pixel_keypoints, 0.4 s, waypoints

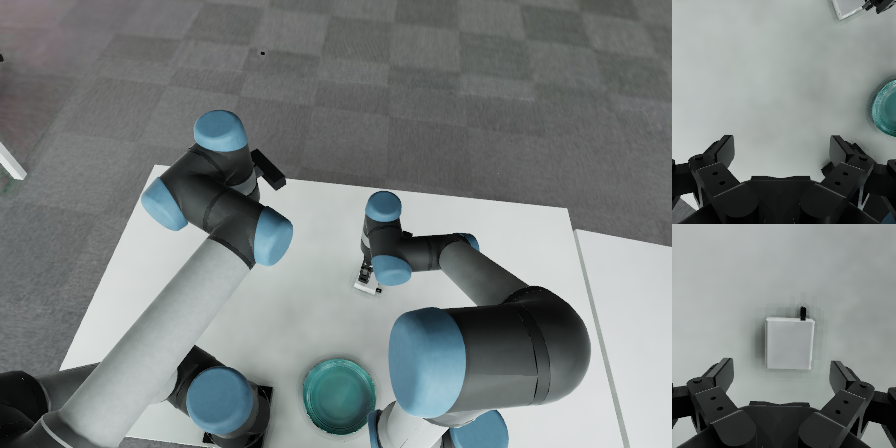R 95 116 1117, -3 54 84, -39 77 -51, 85. L -184 8 874, -1 54 84, 65 64 -40, 85. Camera 1089, 3 -54 -84

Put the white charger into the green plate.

R537554549539561544526606545 L405456500
